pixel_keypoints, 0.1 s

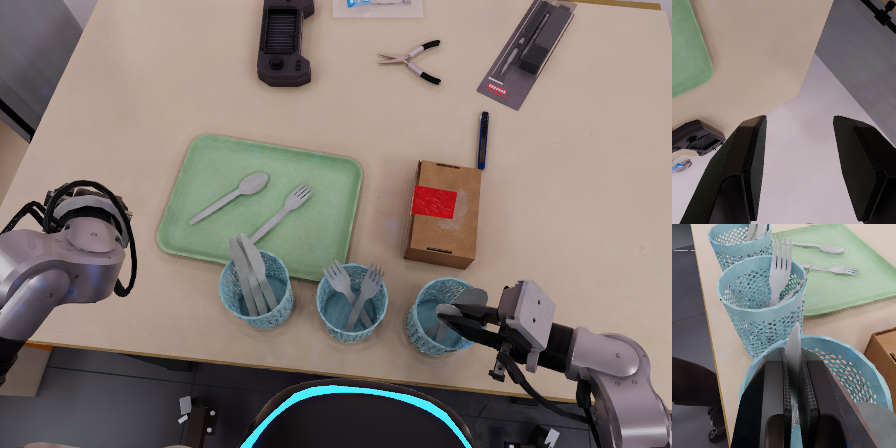R 135 108 531, -85 -19 48, 43 -80 43, 6. L -283 -32 514, -41 -40 82, -81 -24 -53, 39. Camera 669, 0 -38 -92

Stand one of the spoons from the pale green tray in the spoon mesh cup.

R721684500606657495616614506 L252526500227447498287470503
